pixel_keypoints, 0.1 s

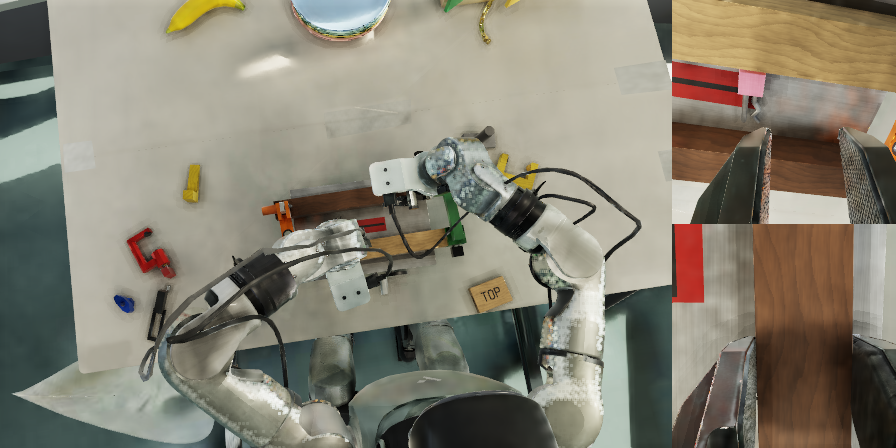R 99 -53 768, -42 20 88, -15 -98 15, 30. L -9 32 697, -6 1 100, -94 32 -7, 23. Camera 833, 0 -16 -99

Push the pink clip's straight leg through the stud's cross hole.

R602421500560462503557445497 L505533511484534509513521509
